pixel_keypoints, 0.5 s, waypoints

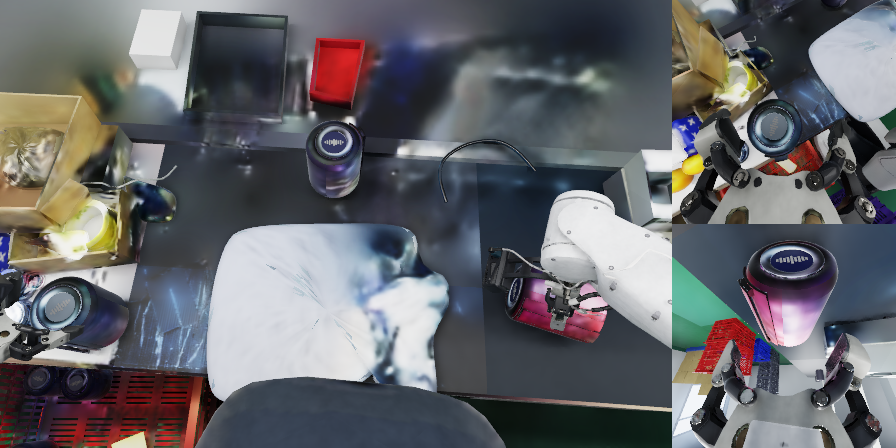R 394 122 789, 32 44 84, 31 -88 34, 120. L -444 124 711, 43 -37 82, 83 52 -20, 120. Camera 912, 0 -36 -93

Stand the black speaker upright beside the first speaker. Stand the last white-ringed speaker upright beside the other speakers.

R733567498719661498731548498 L126715506230683506167607506
